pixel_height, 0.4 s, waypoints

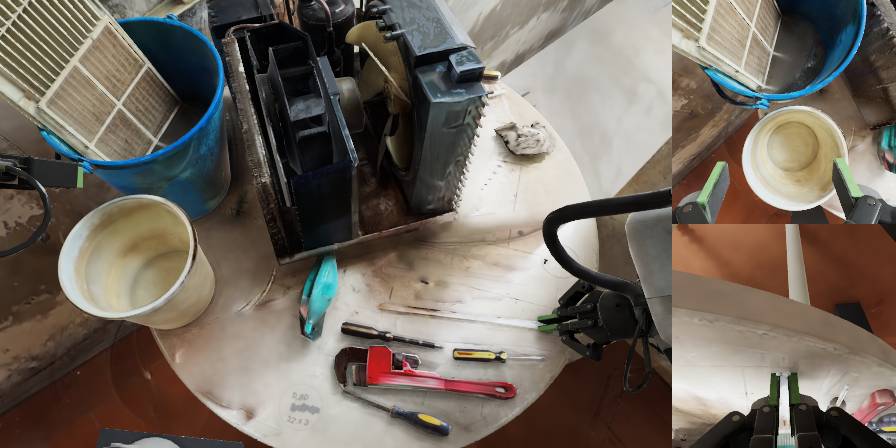R 324 820 178, -52 85 7, -14 -1 -99, 11. L -363 459 279, 3 89 45, 100 1 -10, 90. Camera 837, -4 91 41, 100 5 0

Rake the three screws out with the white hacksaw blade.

R529295032501515502489 L042175378500500500501
